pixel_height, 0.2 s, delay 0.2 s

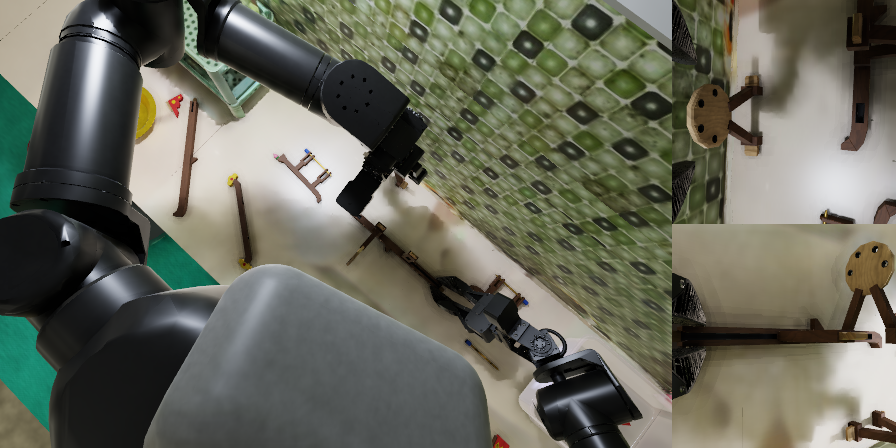R 235 838 -13, -53 71 47, 67 1 74, 16. L 129 726 246, 17 97 20, -77 0 64, 75. Camera 851, 0 99 15, 100 0 0

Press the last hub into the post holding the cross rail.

R437285013500500500484 L395164090501499500501
